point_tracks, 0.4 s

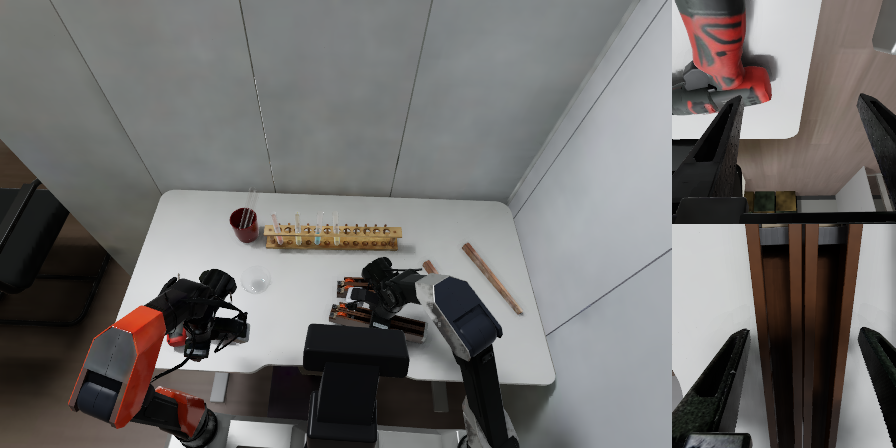R 102 256 1040, -22 50 84, 25 -80 54, 64. L -314 275 894, -24 55 80, 1 83 -56, 70. Camera 1042, 1 -56 -83
0: (388.8, 304.4, 0.940)
1: (370.7, 333.7, 1.017)
2: (376.8, 304.5, 1.063)
10: (198.4, 324.9, 0.798)
11: (197.2, 362.3, 0.869)
12: (204.3, 323.7, 0.919)

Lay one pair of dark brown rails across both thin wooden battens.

0: (389.0, 305.4, 0.942)
1: (371.2, 334.9, 1.019)
2: (377.0, 305.4, 1.066)
10: (190.8, 324.5, 0.773)
11: (195.9, 366.9, 0.838)
12: (203.3, 327.7, 0.894)
